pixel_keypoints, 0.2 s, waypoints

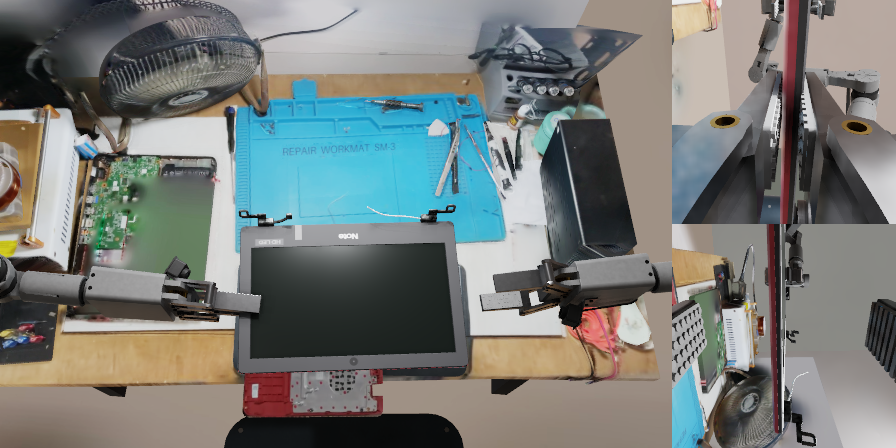R 202 91 923, -100 9 -4, 0 -38 -92, 76. L -113 107 918, 100 9 -2, 2 -38 -92, 7. Camera 1130, 0 -38 -93

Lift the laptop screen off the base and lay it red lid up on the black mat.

R736592502643613483650594525 L323610500413617504415624496
